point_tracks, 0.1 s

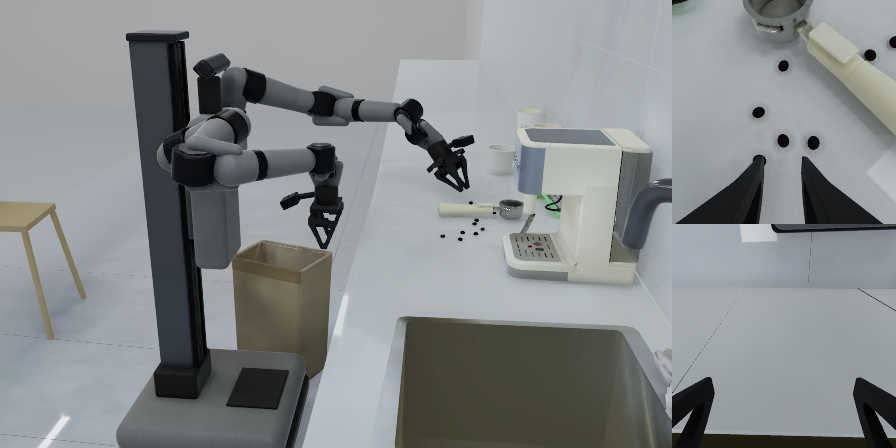R -23 34 1621, 0 94 33, 13 -33 94, 89. L 339 -101 1793, 51 84 -18, -75 33 -58, 23. Camera 573, 0 -94 -34
0: (326.4, 190.2, 1.581)
1: (323.2, 245.9, 1.570)
2: (329.7, 230.3, 1.672)
10: (438.6, 149.4, 1.814)
11: (457.6, 188.7, 1.780)
12: (467.9, 183.9, 1.805)

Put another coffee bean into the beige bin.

10: (440.5, 159.7, 1.794)
11: (459.3, 199.4, 1.756)
12: (469.0, 195.5, 1.786)
